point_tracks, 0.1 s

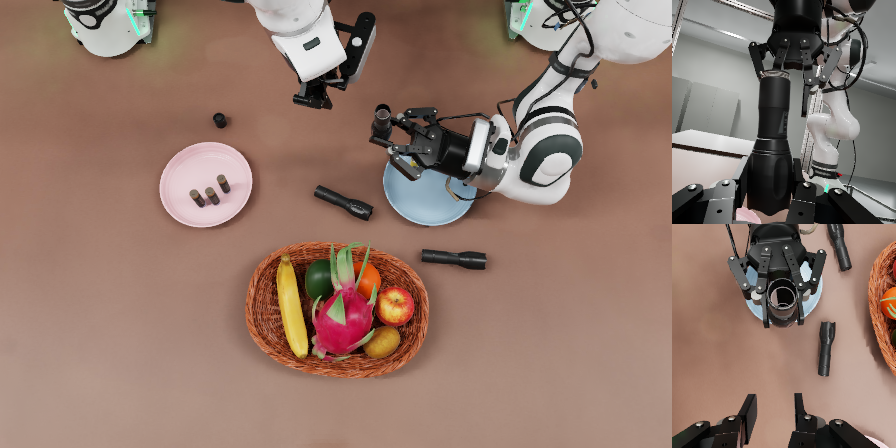R -12 -215 851, 22 27 94, -33 93 -19, 36. L 77 -165 908, -94 -29 -19, 26 -95 14, 38. Camera 1050, -2 -33 -94
0: (309.3, 49.9, 0.738)
1: (334.5, 77.6, 0.856)
2: (323.2, 107.6, 0.846)
10: (441.9, 151.0, 0.931)
11: (384.3, 114.1, 0.912)
12: (375.9, 144.9, 0.904)

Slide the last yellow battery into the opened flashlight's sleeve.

0: (317.8, 51.3, 0.769)
1: (344.9, 82.7, 0.884)
2: (332.1, 110.7, 0.872)
10: (465.8, 155.3, 0.929)
11: (406.3, 127.1, 0.907)
12: (403.2, 137.8, 0.905)
